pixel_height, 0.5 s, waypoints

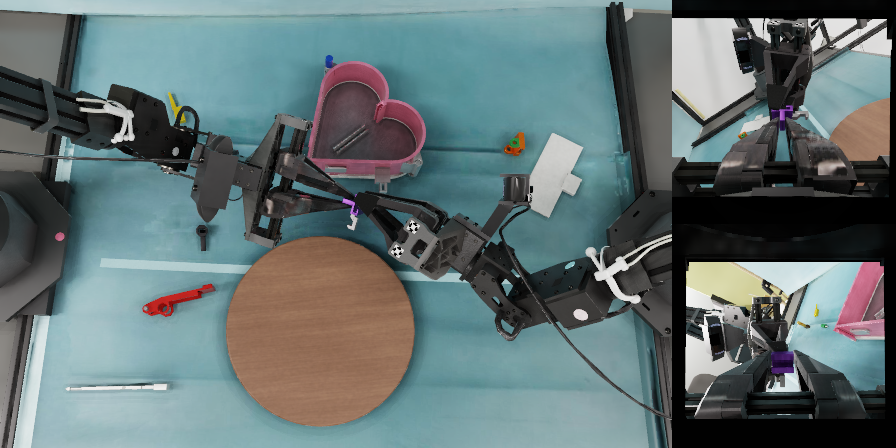R 66 653 217, -80 9 60, 36 86 35, 25. L 36 658 217, 96 1 -29, -26 46 -85, 6. Camera 815, 4 96 27, 100 -4 0

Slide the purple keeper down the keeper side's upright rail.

R370199162500500500515 L343198157500500500494
